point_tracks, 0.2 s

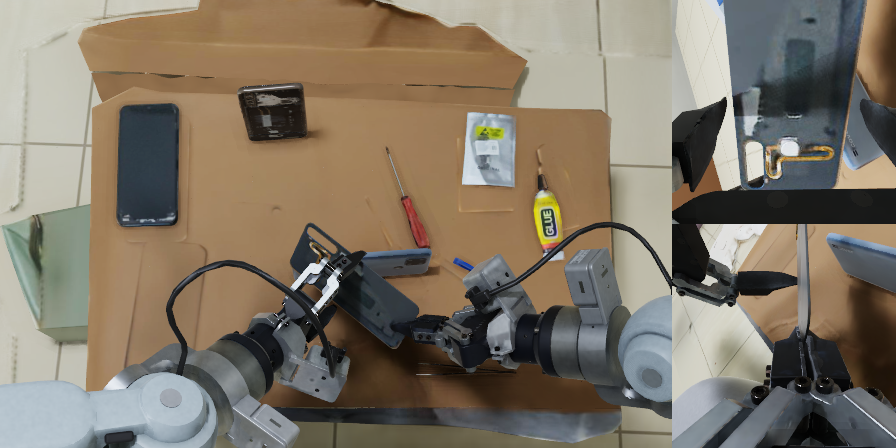R 67 109 1091, -81 -1 59, 55 -40 73, 2. L 12 62 1109, 55 -41 73, -33 69 64, 84. Camera 1224, 0 -30 -95
0: (500.4, 334.7, 1.020)
1: (393.7, 331.1, 1.083)
2: (404.1, 321.2, 1.099)
10: (281.8, 335.5, 1.022)
11: (331.2, 311.8, 1.143)
12: (363.8, 248.9, 1.076)

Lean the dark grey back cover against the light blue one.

0: (502.9, 333.2, 1.022)
1: (397.5, 328.5, 1.087)
2: (407.0, 319.6, 1.101)
10: (282.3, 336.0, 1.021)
11: (331.3, 314.1, 1.143)
12: (366.1, 248.2, 1.073)
